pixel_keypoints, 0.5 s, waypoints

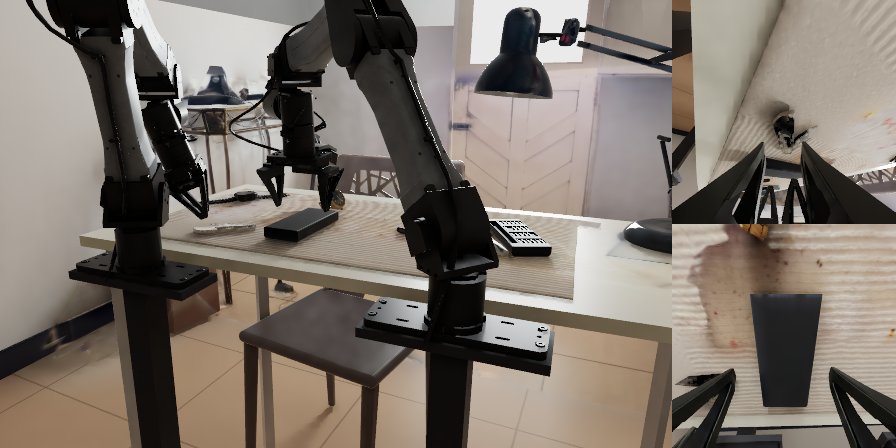R -63 -42 976, 3 94 33, 90 12 -41, 98. L -242 -28 957, 34 89 31, -16 -27 95, 40. Camera 279, 0 -96 -27

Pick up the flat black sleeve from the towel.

R462369499437461501496471498 L337380500377462490354482511
